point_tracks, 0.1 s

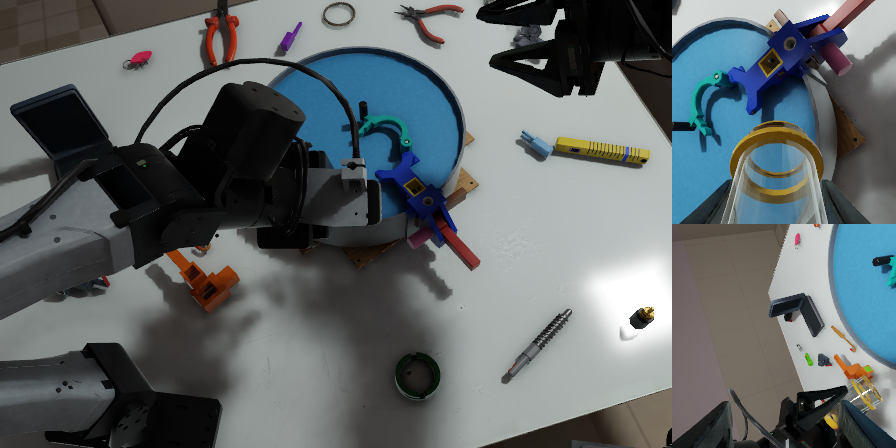R 156 -180 577, -82 -10 56, 38 64 67, 52. L -6 -31 661, 55 -4 83, 5 100 2, 40. Camera 737, -7 -47 -88
0: (637.3, 25.6, 0.510)
1: (491.4, 2.4, 0.553)
2: (506.0, 66.1, 0.601)
10: (258.1, 196.7, 0.561)
11: (332.0, 223.2, 0.662)
12: (329.4, 168.7, 0.660)

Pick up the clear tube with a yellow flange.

0: (637.5, 25.5, 0.510)
1: (491.4, 1.7, 0.553)
2: (506.3, 66.4, 0.602)
10: (263.9, 183.2, 0.559)
11: (347.1, 194.6, 0.652)
12: (341.8, 151.4, 0.649)
